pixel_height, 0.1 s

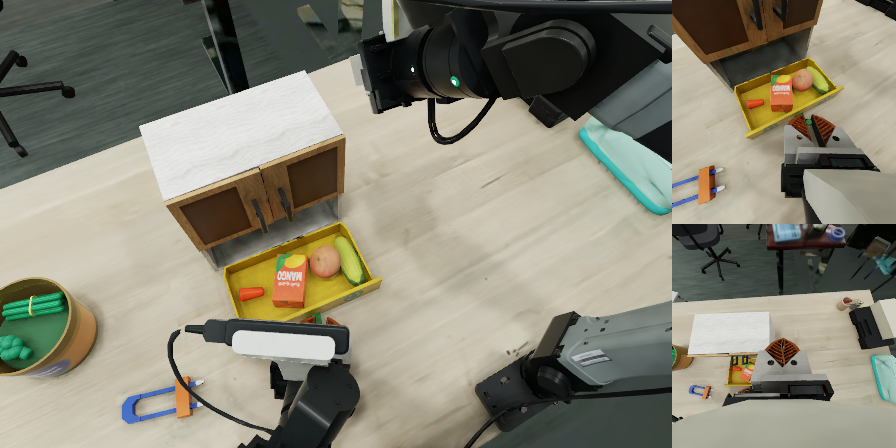R 46 333 369, -30 67 68, 92 0 40, 0. L -25 627 144, 8 59 80, 100 0 -10, 14. Camera 659, 0 89 46, 100 0 0

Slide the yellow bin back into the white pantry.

R377067326 L319325039502498500486
